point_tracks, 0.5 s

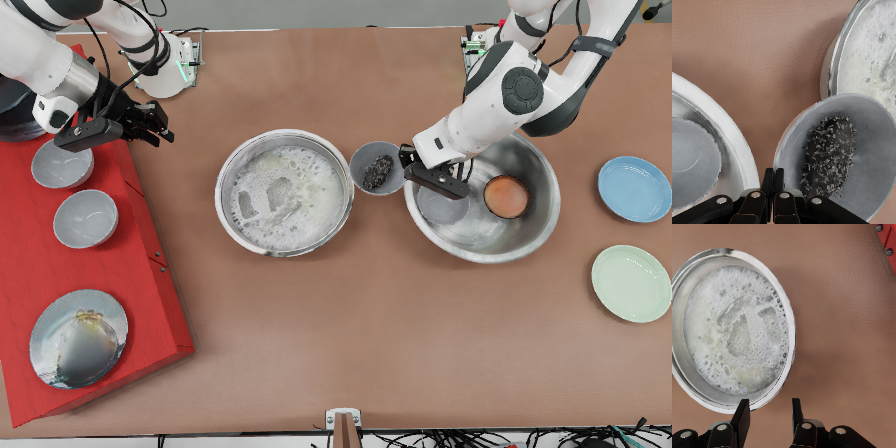R -360 -177 824, 37 29 88, -93 18 33, 36. L 166 -113 897, -30 22 93, -91 -38 -20, 4. Camera 1046, -1 -33 -95
0: (111.1, 106.1, 0.719)
1: (172.4, 134.8, 0.815)
2: (151.2, 141.6, 0.834)
10: (438.5, 152.9, 0.786)
11: (405.2, 171.4, 0.895)
12: (414.6, 175.8, 0.900)

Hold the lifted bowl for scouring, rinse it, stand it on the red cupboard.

0: (199.9, 112.1, 0.716)
1: (250.3, 140.5, 0.813)
2: (227.3, 146.4, 0.832)
10: (421.2, 156.9, 0.790)
11: (389.2, 174.7, 0.898)
12: (396.9, 178.1, 0.903)
